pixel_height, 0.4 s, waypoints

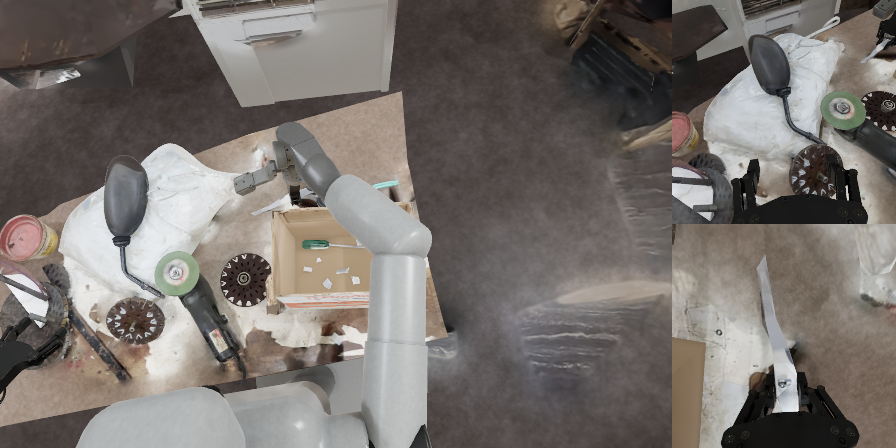R -185 997 334, -18 98 -4, -27 -1 96, 23. L -643 779 -6, 19 58 80, 97 2 -25, 72. Camera 1054, -7 97 25, 100 7 0

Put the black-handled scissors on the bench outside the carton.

R294201022500500500477
